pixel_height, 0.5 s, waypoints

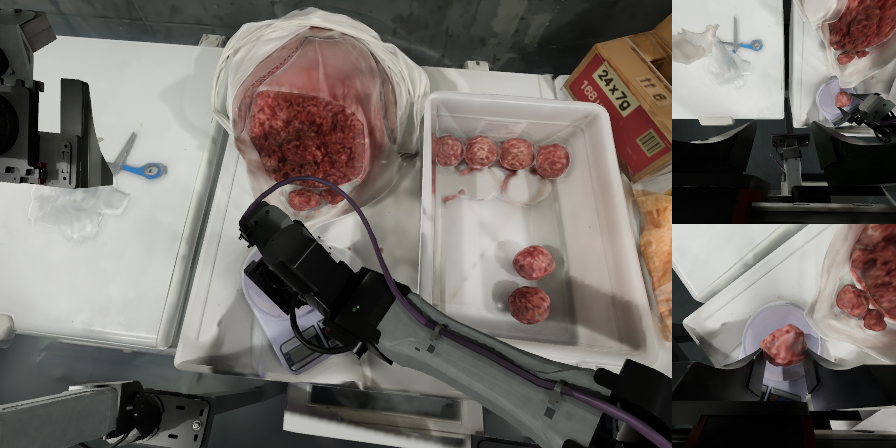R -79 612 164, -55 68 48, 66 0 75, 54. L -305 381 220, 8 88 46, 99 -2 -14, 87. Camera 691, 0 93 37, 100 0 0

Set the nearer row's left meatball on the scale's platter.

R288271076499500500496 L066169310
